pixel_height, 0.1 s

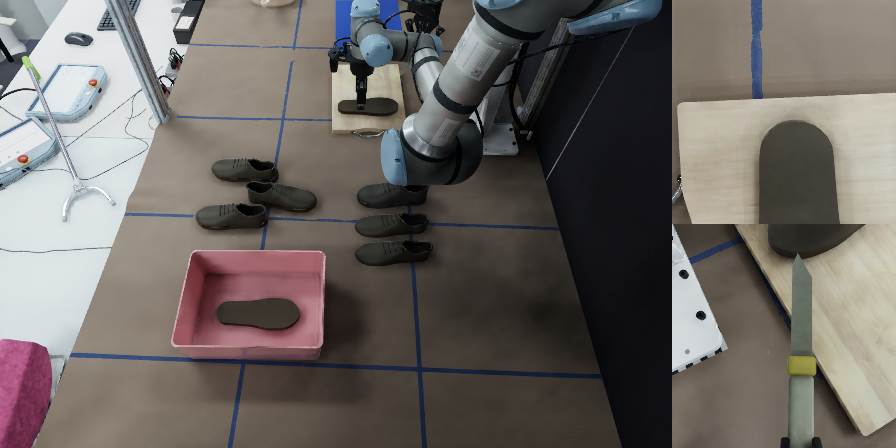R 276 929 1365, -13 97 -22, -87 0 50, 17. L 73 968 1155, 0 100 0, 3 0 100, 82. Camera 1031, 0 82 57, 100 1 0

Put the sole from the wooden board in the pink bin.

R419050102500500500483 L360099061500496499500
